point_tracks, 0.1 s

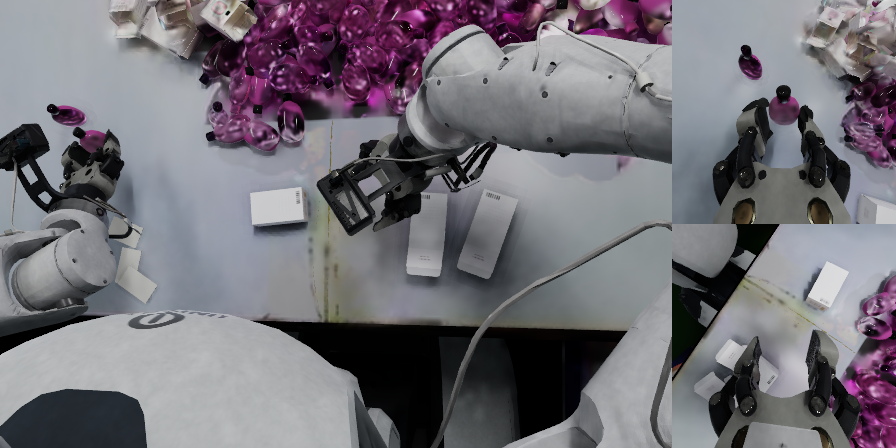R 37 -25 789, -43 47 77, -54 -82 20, 66. L -351 -114 890, -10 -71 70, 85 -43 -31, 38. Camera 854, -21 -11 -97
0: (412.7, 153.5, 0.696)
1: (382.4, 231.6, 0.780)
2: (346.8, 178.7, 0.797)
10: (84.7, 202.6, 0.807)
11: (113.9, 138.1, 0.881)
12: (85.9, 156.3, 0.899)

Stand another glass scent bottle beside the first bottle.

0: (388.2, 161.4, 0.700)
1: (353.4, 233.8, 0.786)
2: (325.2, 177.0, 0.802)
10: (83.7, 196.9, 0.817)
11: (109.0, 130.5, 0.885)
12: (83.0, 144.4, 0.900)
